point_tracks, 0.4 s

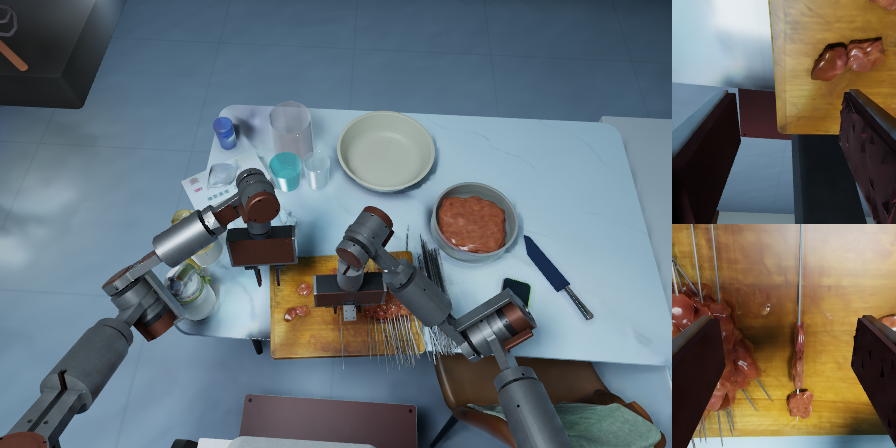R 28 198 1141, -1 48 88, -100 4 -3, 50. L -164 137 1177, 2 74 67, 100 -5 2, 38. Camera 1258, 0 -47 -88
0: (349.2, 289.2, 1.035)
1: (362.4, 306.6, 1.142)
2: (332.8, 308.1, 1.140)
10: (262.7, 245.0, 1.097)
11: (280.8, 279.3, 1.178)
12: (257.0, 280.7, 1.176)

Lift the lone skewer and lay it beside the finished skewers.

done
